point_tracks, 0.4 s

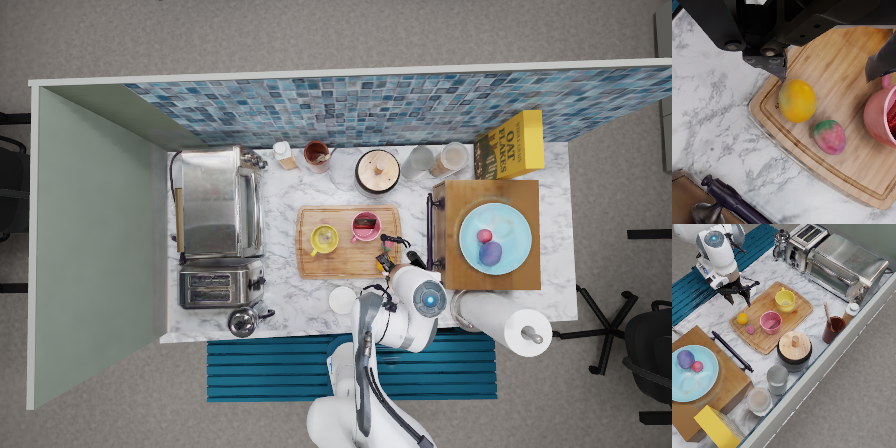R 174 148 884, -2 0 100, -61 -79 -1, 72. Camera 1061, -2 -4 -100
0: (395.0, 273.5, 0.764)
1: (394.4, 277.3, 0.884)
2: (378.1, 256.3, 0.883)

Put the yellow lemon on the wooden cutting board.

0: (397.2, 275.6, 0.755)
1: (397.4, 280.7, 0.873)
2: (381.2, 258.8, 0.877)
